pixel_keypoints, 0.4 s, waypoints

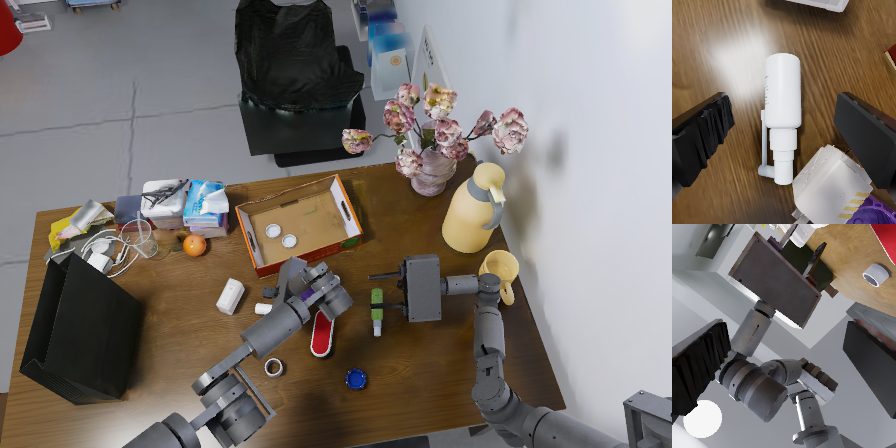R 99 174 1305, -100 8 -2, 7 98 18, 70. L -178 223 1401, -44 38 81, 14 -86 48, 62. Camera 1381, -2 -49 -87

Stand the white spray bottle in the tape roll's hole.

R584595500537578501539624500 L449607514437602514430646512
